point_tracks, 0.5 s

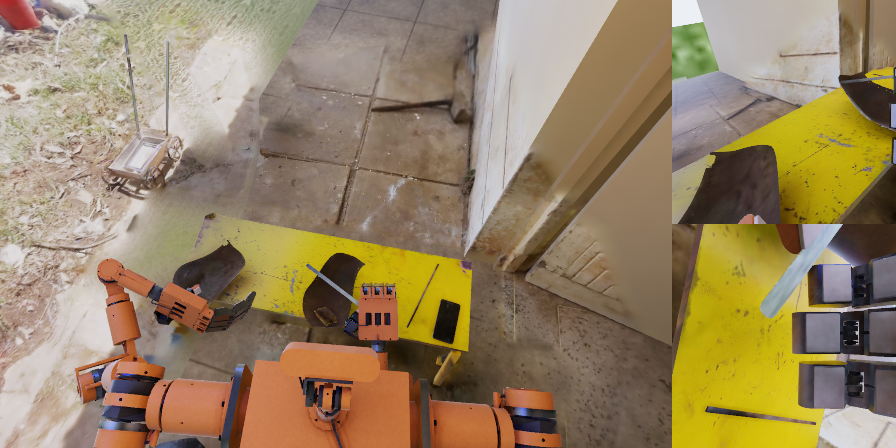R 101 279 1391, -1 33 94, -79 58 -21, 14, tips -136 -59 124, -122 -84 121, -89 -101 115, -68 -127 103. L -411 215 1345, 8 -57 82, 95 -20 -23, 121, tips -132 38 143, -217 178 106, -191 209 105, -162 233 93. Camera 1412, 1 -55 -83
0: (368.8, 301.1, 1.278)
1: (369.8, 303.5, 1.395)
2: (362.1, 309.8, 1.388)
3: (-0.136, -0.059, 0.124)
4: (-0.122, -0.084, 0.121)
5: (-0.089, -0.101, 0.115)
6: (-0.068, -0.127, 0.103)
10: (196.8, 317.8, 1.247)
11: (229.0, 286.2, 1.328)
12: (190.9, 293.4, 1.361)
13: (-0.132, 0.038, 0.143)
14: (-0.217, 0.178, 0.106)
15: (-0.191, 0.209, 0.105)
16: (-0.162, 0.233, 0.093)

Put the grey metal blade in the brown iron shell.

0: (355.0, 306.9, 1.287)
1: (358.8, 305.4, 1.405)
2: (354.9, 314.1, 1.399)
3: (-0.136, -0.058, 0.125)
4: (-0.123, -0.084, 0.121)
5: (-0.088, -0.100, 0.115)
6: (-0.068, -0.126, 0.103)
10: (196.8, 317.8, 1.247)
11: (229.0, 286.2, 1.329)
12: (190.8, 293.5, 1.361)
15: (-0.191, 0.208, 0.105)
16: (-0.161, 0.233, 0.093)
